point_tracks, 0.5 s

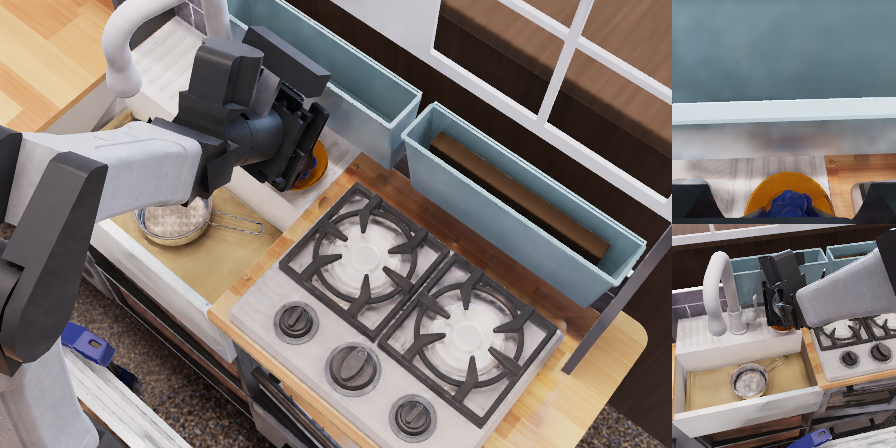R -51 -78 958, 50 -20 84, 75 59 -31, 37. Camera 839, 0 -46 -89
0: (227.5, 171.4, 0.857)
1: (273.0, 142.0, 0.967)
2: (309.8, 170.2, 0.949)

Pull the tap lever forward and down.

0: (227.9, 173.1, 0.858)
1: (268.7, 140.8, 0.970)
2: (312.6, 173.3, 0.950)
